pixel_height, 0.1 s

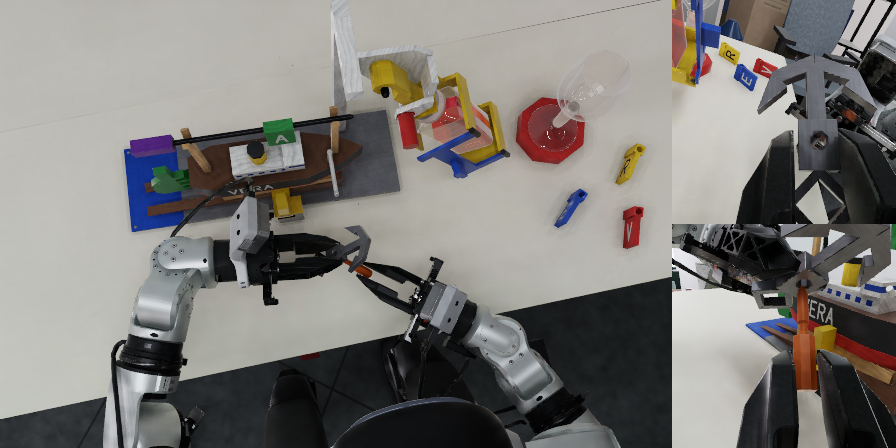R 39 733 85, -90 -10 43, 44 -7 90, 9. L -6 697 102, 100 2 6, 7 -40 -91, 18. Camera 844, 0 98 19, 100 0 0

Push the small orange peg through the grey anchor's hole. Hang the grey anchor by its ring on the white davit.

R367272113500500500491 L330255147500500500482
